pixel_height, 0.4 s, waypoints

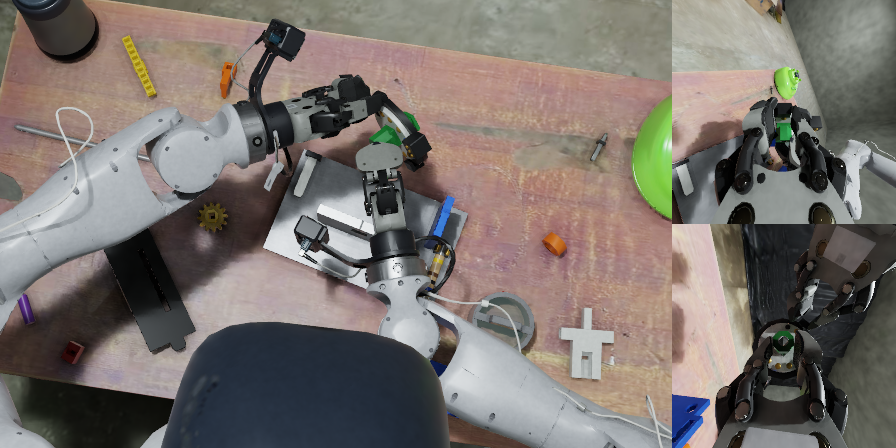R 53 1063 260, -15 8 98, -5 -100 7, 29. L 42 1027 319, 91 24 33, 38 -80 -46, 17. Camera 1303, 0 99 15, 100 0 0

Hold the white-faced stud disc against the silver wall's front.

R376153240500500500471 L366103276501499501483
